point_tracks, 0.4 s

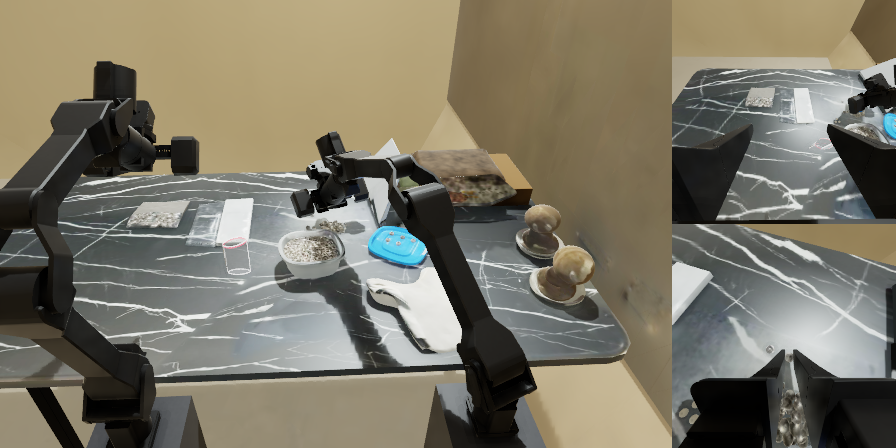R -33 -43 1185, -28 31 91, 90 -26 36, 7. L -326 -103 842, -4 11 99, 100 -2 5, 86. Camera 675, 0 -82 -57
0: (336.3, 188.9, 1.076)
1: (318.2, 208.3, 1.180)
2: (327.9, 205.7, 1.190)
10: (129.0, 149.4, 0.723)
11: (185.2, 166.5, 0.845)
12: (125.4, 167.5, 0.840)

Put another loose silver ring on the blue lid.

0: (370.0, 201.4, 1.013)
1: (348.9, 220.6, 1.118)
2: (357.4, 218.2, 1.126)
10: (128.9, 149.3, 0.723)
11: (185.0, 166.4, 0.845)
12: (125.3, 167.4, 0.840)
